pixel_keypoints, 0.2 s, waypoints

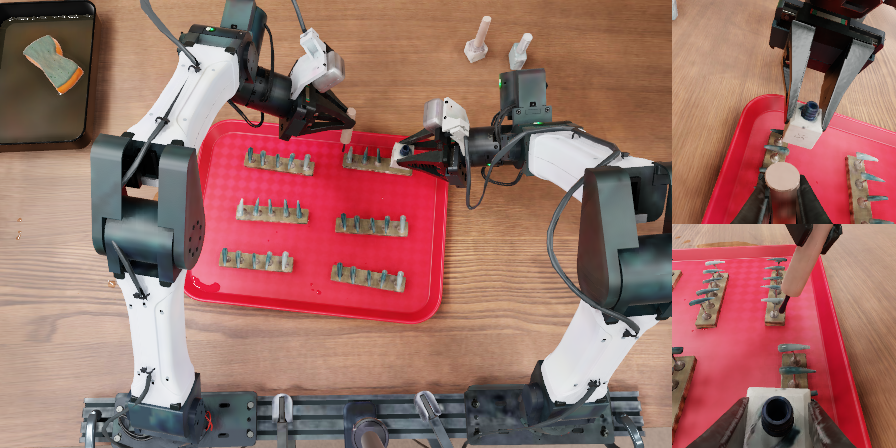R 109 -106 875, -91 1 41, 14 -93 34, 28. L 12 -152 841, 89 24 39, 3 82 -57, 13. Camera 891, 0 -29 -96

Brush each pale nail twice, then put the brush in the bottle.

R653387500571404505573386495 L430314519506360520506346512
